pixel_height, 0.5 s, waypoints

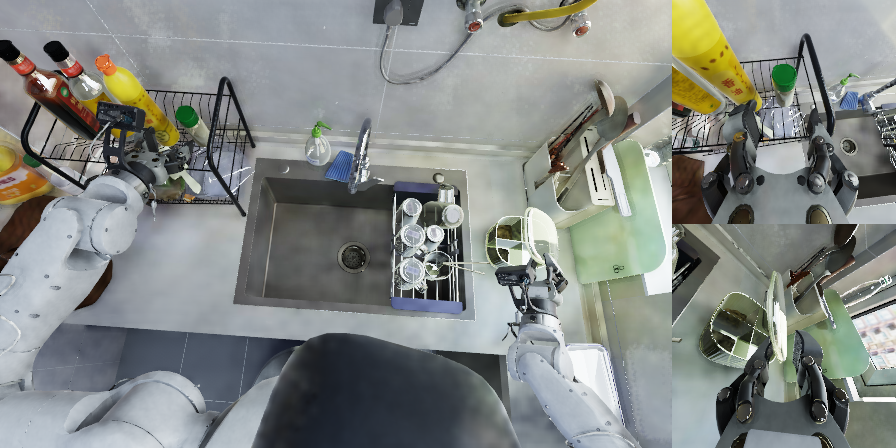R 485 780 177, 29 16 94, 63 -77 -6, 28. L -330 597 375, 15 46 87, 99 0 -17, 64. Camera 931, 0 95 32, 100 0 0

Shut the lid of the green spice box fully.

R524263112495497465499 L173143333500500500501
